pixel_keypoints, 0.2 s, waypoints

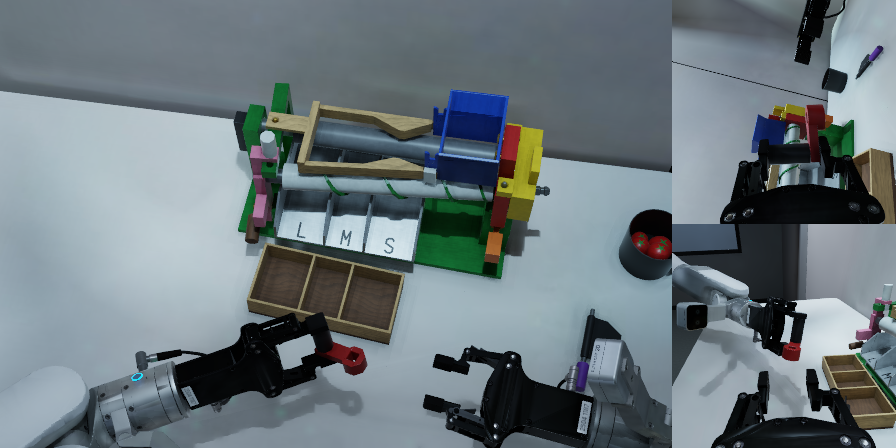R 103 151 926, -96 -24 14, 28 -84 46, 34. L -21 116 958, 95 -32 5, 19 68 70, 43. Camera 1043, 0 -49 -87

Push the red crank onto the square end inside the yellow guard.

R735791500601782499615698501 L375713494499683474496667504
